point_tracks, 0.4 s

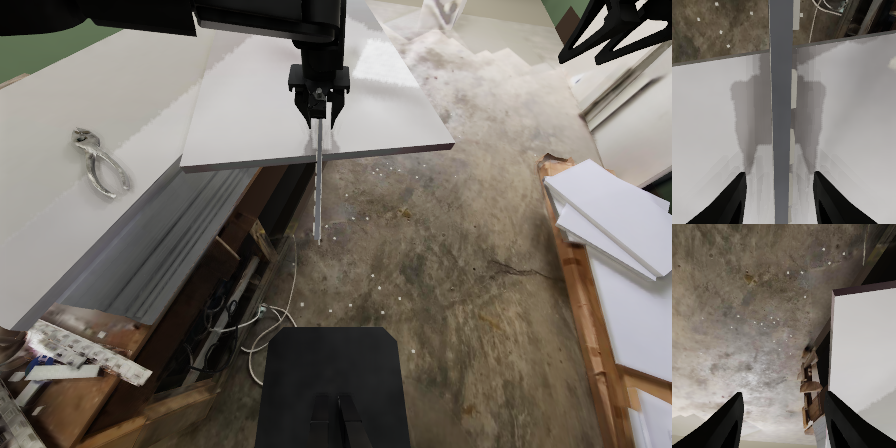R 331 -225 280, -3 17 98, -100 -1 -3, 49. L -31 -209 439, -4 50 87, -100 -1 -4, 41. Base. Camera 513, 3 -50 -87
0: (777.8, -99.7, 0.162)
1: (613.5, 53.5, 0.281)
2: (563.0, 51.5, 0.279)
10: (319.1, 53.0, 0.335)
11: (306.0, 122.1, 0.438)
12: (335.6, 123.0, 0.440)
base: (0.000, 0.000, 0.000)

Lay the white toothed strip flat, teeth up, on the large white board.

0: (778.0, -99.7, 0.162)
1: (613.7, 53.4, 0.281)
2: (563.1, 51.5, 0.279)
10: (329.4, 54.2, 0.334)
11: (311.5, 123.1, 0.436)
12: (344.5, 124.6, 0.439)
